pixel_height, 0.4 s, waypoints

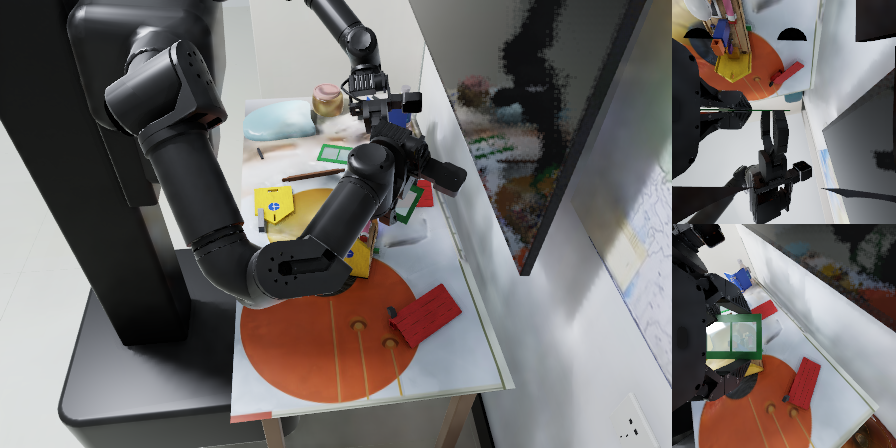R 143 767 825, 15 89 43, -48 44 -76, 90. L 97 740 887, 2 43 -90, -17 -89 -42, 3. Camera 1032, 0 71 70, 100 0 0

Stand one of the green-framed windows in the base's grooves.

R401202265500500500514 L379174293500500500497
